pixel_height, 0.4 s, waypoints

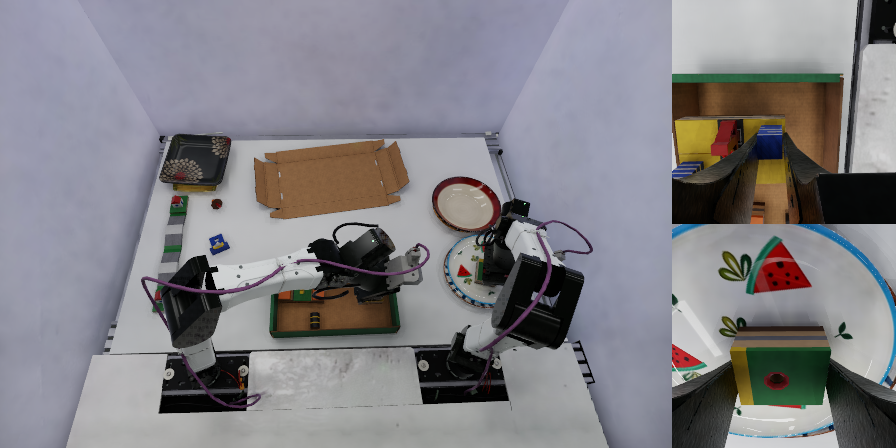R 416 913 397, 32 95 -3, -26 6 -96, 62. L 108 838 312, 63 78 3, 5 0 -100, 18. Camera 953, 0 86 51, 100 -1 0

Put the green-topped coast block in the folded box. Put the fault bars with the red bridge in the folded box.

R490272040500500500459 L383297081501501494482
